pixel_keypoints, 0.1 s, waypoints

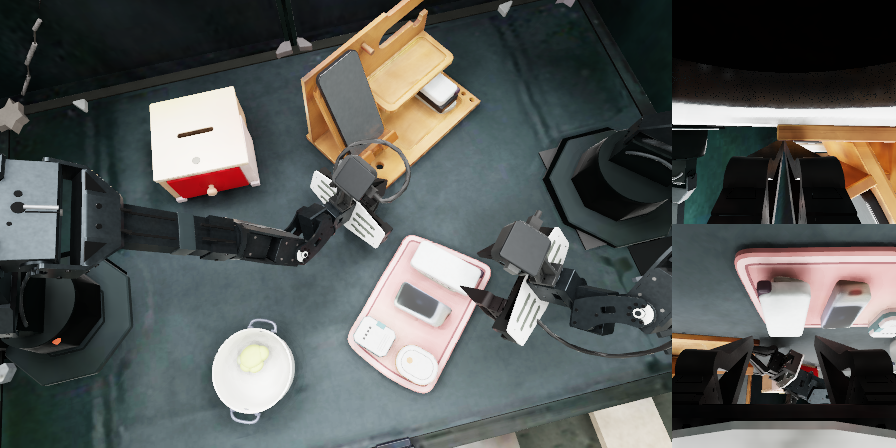R 199 68 586, -56 -10 82, -52 81 -26, 54. L 78 -67 697, 68 -49 54, -70 -66 27, 0. Camera 665, -5 -32 -95

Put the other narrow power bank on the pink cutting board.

R726548494658496505632560505 L493499528534446534542457535
